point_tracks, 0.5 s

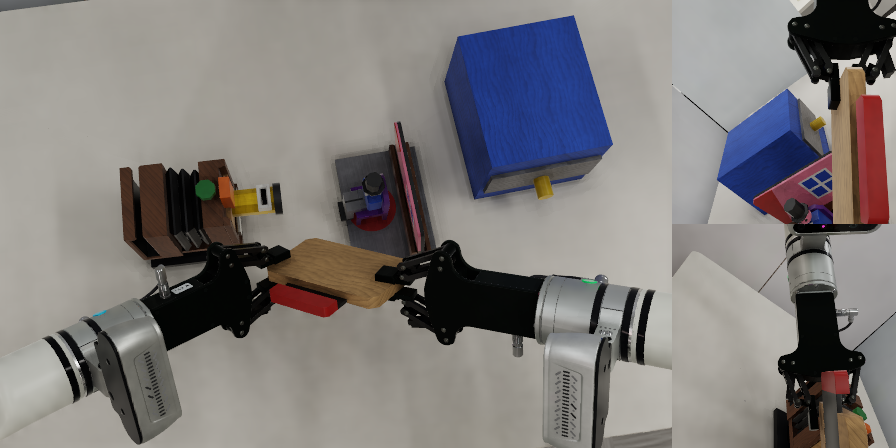R 50 53 739, -88 -12 47, -10 -90 -43, 11. L -57 42 786, 76 -35 54, 11 90 43, 20. Camera 921, 0 -26 -97
0: (525.3, 306.4, 0.683)
1: (393.4, 298.7, 0.746)
2: (390.8, 268.4, 0.733)
10: (163.7, 321.2, 0.721)
11: (278.2, 287.0, 0.795)
12: (272.4, 249.5, 0.777)

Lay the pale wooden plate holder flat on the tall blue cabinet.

0: (557.4, 308.7, 0.685)
1: (430.0, 268.7, 0.750)
2: (430.8, 250.8, 0.739)
10: (126.0, 338.7, 0.704)
11: (246.2, 301.7, 0.778)
12: (239.6, 264.4, 0.761)
